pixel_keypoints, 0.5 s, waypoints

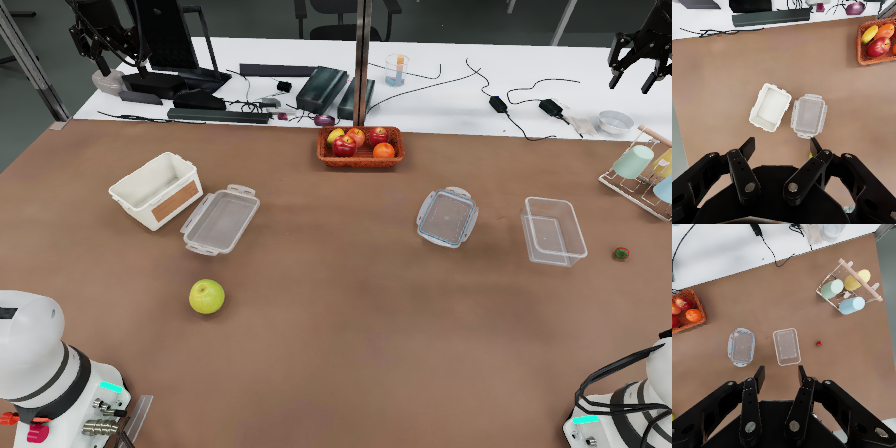R 610 -288 756, 2 63 78, 95 23 -21, 56. L -471 -333 818, 2 64 77, 99 10 -10, 88. Camera 857, 0 -64 -77

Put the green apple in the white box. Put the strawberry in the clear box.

R842339613785397607825416592 L298344496342420492298408497
